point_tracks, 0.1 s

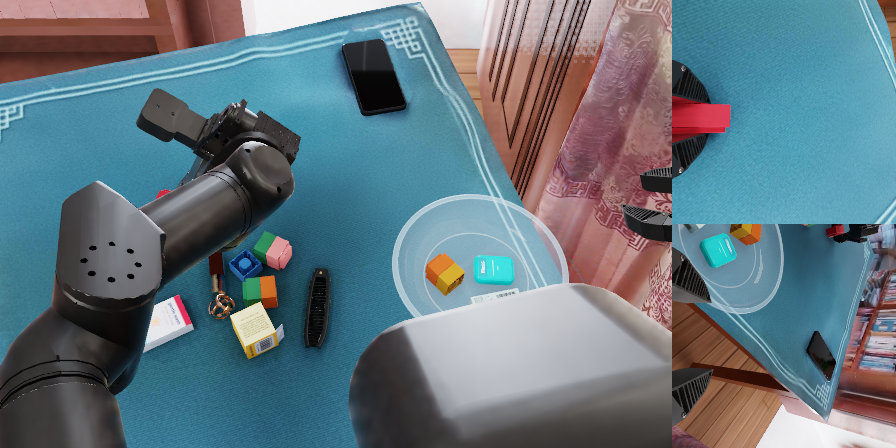R 381 -33 896, -68 -17 71, 61 -67 42, 54. L -223 -31 1019, -56 31 77, 27 -81 52, 23. Camera 870, 0 -53 -85
0: (740.8, 213.0, 0.810)
1: (624.8, 217.4, 0.880)
2: (649.9, 179.1, 0.911)
10: (216.3, 172.3, 0.927)
11: (186.5, 190.8, 1.031)
12: (175.0, 214.7, 1.008)

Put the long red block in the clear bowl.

0: (740.7, 213.0, 0.810)
1: (624.7, 217.5, 0.880)
2: (649.9, 179.1, 0.911)
10: (215.4, 168.4, 0.919)
11: (184.1, 190.3, 1.020)
12: (175.3, 208.5, 1.003)
